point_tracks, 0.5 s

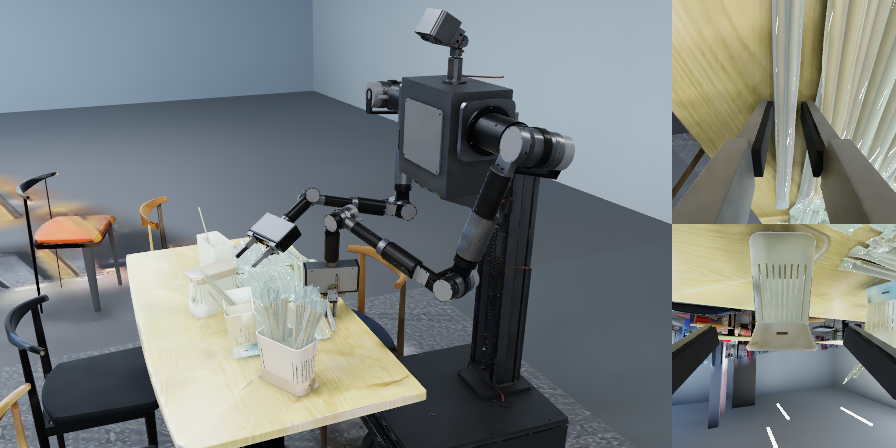R -268 105 2067, -66 66 -36, 65 27 -71, 82. L -17 254 1967, -3 88 47, -99 5 -16, 17. Camera 927, 0 -94 -34
0: (274.8, 232.1, 2.110)
1: (238.1, 253.7, 2.103)
2: (257.1, 263.9, 2.031)
10: (331.0, 277.1, 1.911)
11: (323.5, 313.0, 1.964)
12: (336.3, 312.0, 1.970)

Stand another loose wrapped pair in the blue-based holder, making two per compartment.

0: (274.8, 232.1, 2.110)
1: (238.1, 253.6, 2.103)
2: (257.1, 263.8, 2.031)
10: (331.1, 277.8, 1.912)
11: (325.4, 313.5, 1.966)
12: (334.6, 312.8, 1.970)
